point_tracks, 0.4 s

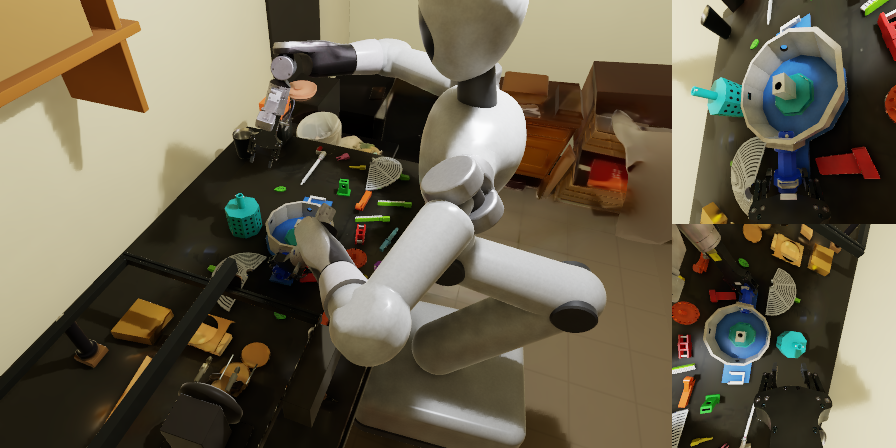R -208 -182 1232, -30 87 38, -95 -28 -10, 44. L -147 126 1213, -42 32 85, 82 54 21, 56. Camera 976, 0 -72 -69
0: (272.1, 117.6, 1.186)
1: (272.9, 162.4, 1.235)
2: (250.6, 155.6, 1.229)
10: (298.0, 258.7, 1.111)
11: (294.2, 276.6, 1.221)
12: (271.1, 262.5, 1.205)

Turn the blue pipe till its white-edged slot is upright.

0: (272.2, 117.6, 1.186)
1: (272.9, 162.4, 1.235)
2: (250.7, 155.6, 1.229)
10: (297.5, 258.8, 1.111)
11: (293.1, 276.4, 1.220)
12: (271.2, 262.9, 1.205)
